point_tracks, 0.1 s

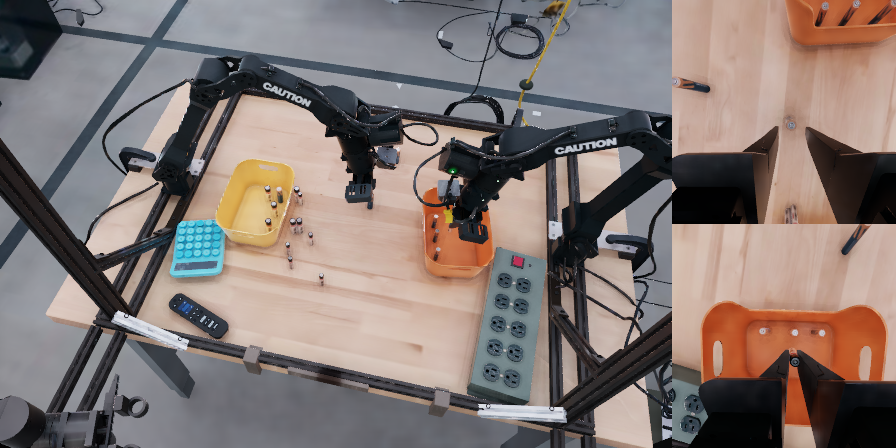R 253 -5 1090, -27 52 81, 5 -83 56, 9. L 75 -84 1160, 27 55 79, -12 83 -54, 30. Camera 993, 0 -56 -83
0: (481.7, 189.3, 0.993)
1: (454.1, 227.3, 1.082)
2: (453.1, 216.1, 1.098)
10: (356.3, 152.6, 1.066)
11: (368.1, 196.2, 1.147)
12: (369.9, 178.9, 1.174)

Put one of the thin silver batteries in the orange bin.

0: (477.2, 199.9, 1.023)
1: (450.6, 234.2, 1.114)
2: (450.1, 226.6, 1.125)
10: (357.6, 160.5, 1.088)
11: (369.3, 202.9, 1.168)
12: (370.9, 185.8, 1.196)
